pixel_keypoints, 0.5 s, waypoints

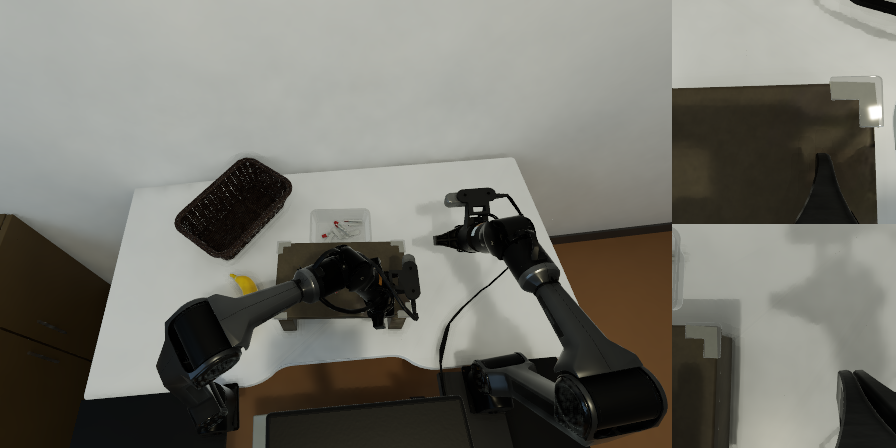R 269 31 824, -2 6 100, 100 -8 3, 4. L 113 170 812, 40 47 79, 1 86 -51, 42. Camera 924, -2 -52 -85

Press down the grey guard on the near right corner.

R610569507583578499589572503 L483525557501585546506545549
